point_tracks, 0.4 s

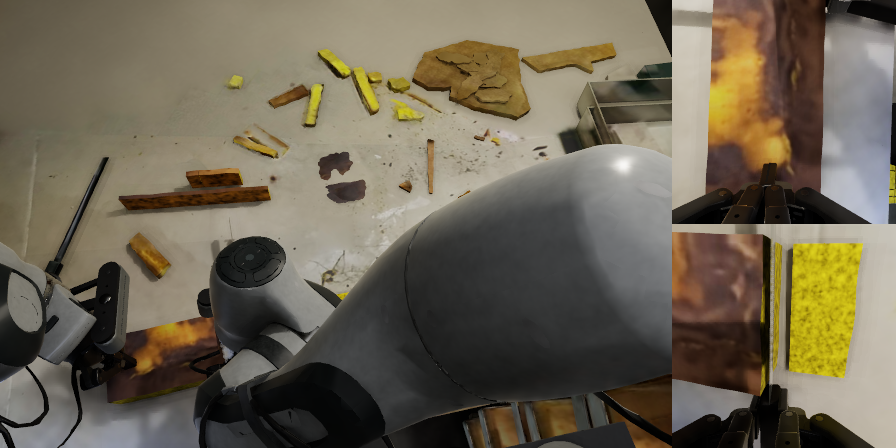R -131 256 699, -13 62 77, 94 -17 30, 17. L -330 218 688, 23 58 78, 24 74 -62, 0. Camera 772, 0 -43 -90
0: (253.0, 354.4, 0.606)
1: (242.1, 387.3, 0.693)
2: (265.4, 380.9, 0.704)
10: (73.2, 333.2, 0.594)
11: (126.2, 368.8, 0.682)
12: (126.9, 356.5, 0.694)

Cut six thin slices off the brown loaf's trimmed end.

0: (242.4, 362.0, 0.619)
1: (248.6, 390.7, 0.712)
2: (261.0, 387.1, 0.715)
10: (80.9, 327.3, 0.608)
11: (133.6, 362.6, 0.695)
12: (134.2, 350.8, 0.708)
